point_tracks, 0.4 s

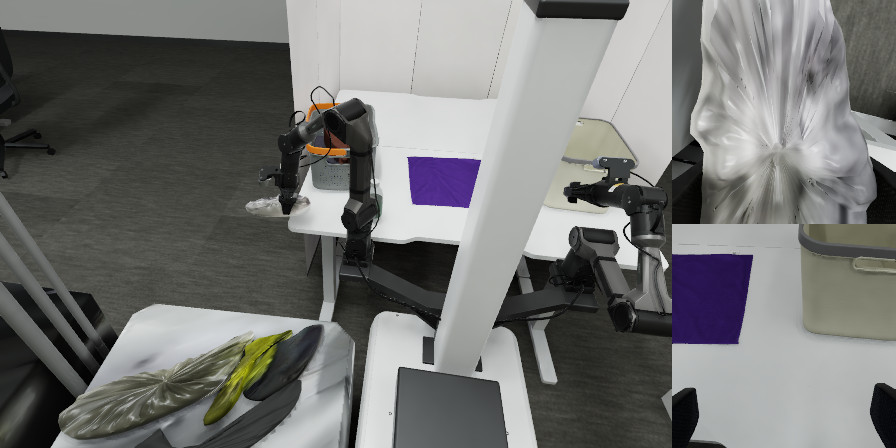R 675 -87 1070, 7 -15 99, 100 5 -6, 100. L -163 -67 1306, -14 77 62, -7 -63 77, 74. Camera 1077, 0 -76 -65
0: (615.7, 195.2, 0.951)
1: (564.7, 190.6, 1.073)
2: (610.9, 192.7, 1.066)
10: (288.9, 172.4, 1.231)
11: (286.6, 195.2, 1.342)
12: (285.9, 212.4, 1.269)

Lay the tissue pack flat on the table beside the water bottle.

0: (615.7, 195.1, 0.951)
1: (564.7, 190.6, 1.073)
2: (610.9, 192.7, 1.066)
10: (322.6, 168.5, 1.274)
11: (319.2, 191.5, 1.381)
12: (316.6, 205.4, 1.320)
